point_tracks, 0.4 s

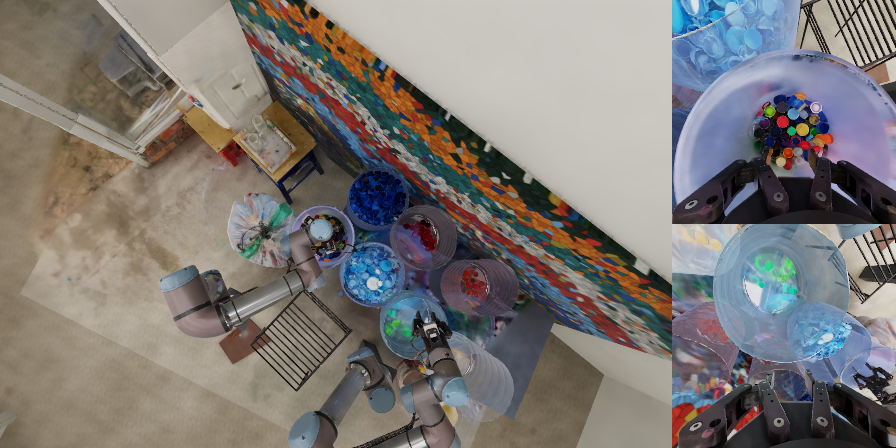R 333 340 1135, -2 -48 88, -99 -11 -9, 52. L -51 46 1366, 0 9 100, -93 37 -3, 62. Camera 1569, 0 -9 -100
0: (435.3, 341.6, 1.030)
1: (434.6, 316.0, 1.138)
2: (416.1, 314.4, 1.132)
10: (323.5, 232.6, 1.247)
11: (316.1, 237.6, 1.365)
12: (333.0, 230.8, 1.368)

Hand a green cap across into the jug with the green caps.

0: (429.2, 334.7, 1.039)
1: (426.8, 308.2, 1.146)
2: (408.5, 308.8, 1.138)
10: (322.5, 236.8, 1.277)
11: (316.9, 243.6, 1.394)
12: (330.7, 232.5, 1.398)
